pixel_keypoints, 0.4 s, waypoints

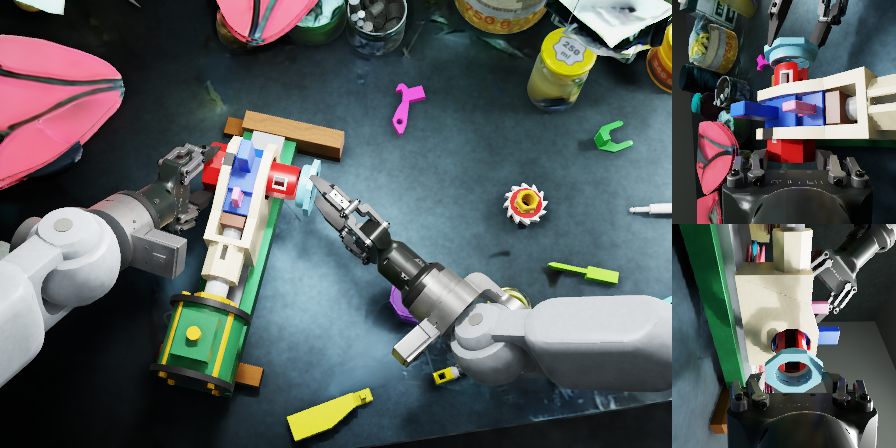R -26 -42 1230, -73 -65 21, 0 -31 -95, 68. L -156 -70 1234, 40 -36 84, -16 87 46, 56. Camera 1278, 0 -31 -95

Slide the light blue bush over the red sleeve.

R542540501473457486472438518 L330468500379438493383401508
